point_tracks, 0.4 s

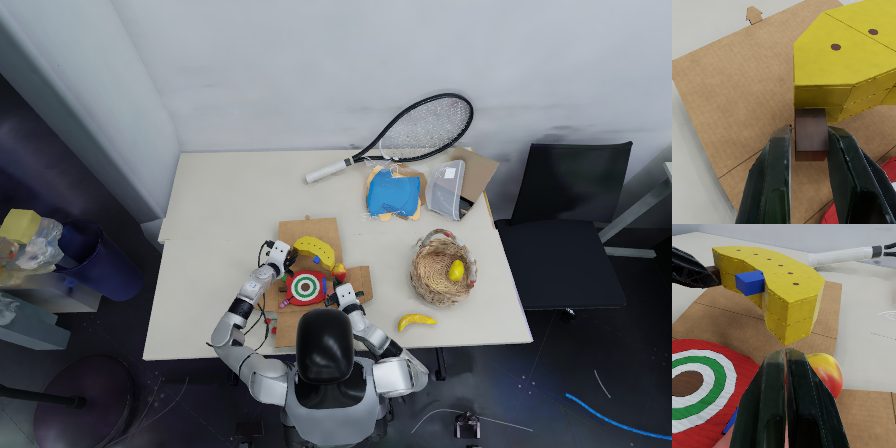R -5 173 1145, -40 -70 59, 91 -36 18, 0. L -138 96 1206, 45 -38 81, 86 44 -27, 16. Camera 1174, -1 -50 -86
0: (350.9, 313.0, 1.074)
1: (331.6, 281.4, 1.143)
2: (337.5, 278.9, 1.147)
10: (272.0, 271.5, 1.108)
11: (298.2, 256.2, 1.201)
12: (289.0, 251.1, 1.211)

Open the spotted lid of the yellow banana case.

0: (350.9, 313.0, 1.074)
1: (331.5, 281.4, 1.143)
2: (337.4, 278.8, 1.146)
10: (279.0, 269.4, 1.104)
11: (306.0, 255.1, 1.193)
12: (301.3, 251.7, 1.199)
